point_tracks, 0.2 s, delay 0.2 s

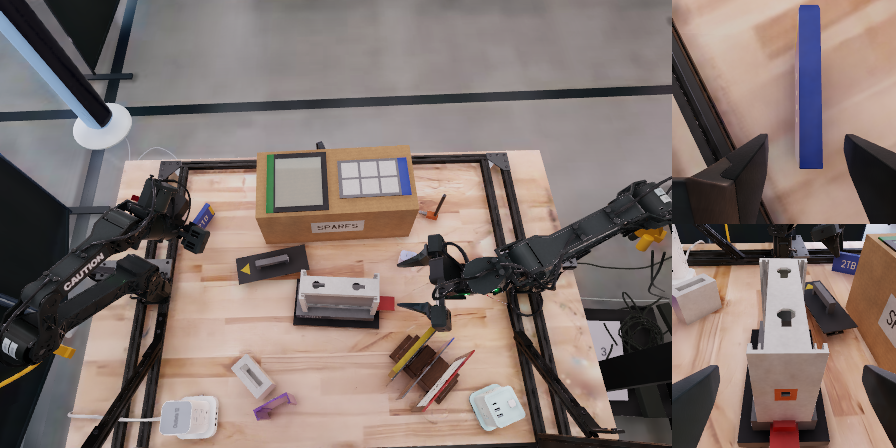R 139 126 862, -90 13 42, 5 -91 41, 79. L -377 11 1067, 20 2 98, 89 40 -19, 41. Camera 1034, -1 -41 -91
0: (463.1, 280.5, 0.812)
1: (403.8, 308.7, 0.842)
2: (403.1, 262.3, 0.882)
10: (159.3, 228.1, 0.949)
11: (198.2, 233.4, 1.061)
12: (178.5, 223.7, 1.073)

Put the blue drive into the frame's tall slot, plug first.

0: (463.0, 280.6, 0.812)
1: (403.7, 309.1, 0.842)
2: (403.1, 262.1, 0.883)
10: (155.3, 236.2, 0.947)
11: (196.5, 236.7, 1.057)
12: (176.5, 226.7, 1.069)
